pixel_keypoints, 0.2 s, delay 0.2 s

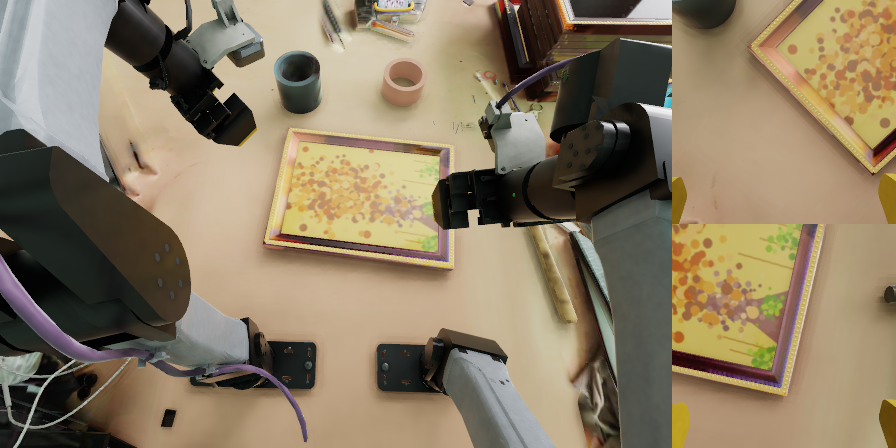R 198 -29 428, -2 2 100, 100 -10 3, 93. L -158 -167 458, 27 14 95, 63 72 -29, 93. Camera 570, -1 -35 -94

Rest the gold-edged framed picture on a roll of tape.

R682500593592514563667494571 L356242624418371580406288588
